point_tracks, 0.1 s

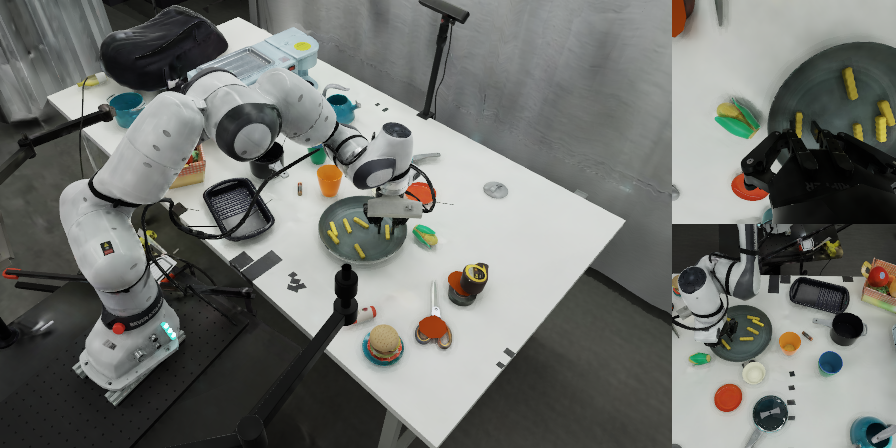R 140 15 1453, -1 68 73, -100 -3 2, 34. Camera 1110, 0 -68 -74
0: (389.4, 198.6, 1.366)
1: (395.5, 229.7, 1.453)
2: (376.3, 229.1, 1.454)

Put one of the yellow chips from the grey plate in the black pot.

0: (389.9, 200.0, 1.368)
1: (396.3, 230.3, 1.456)
2: (377.3, 230.1, 1.457)
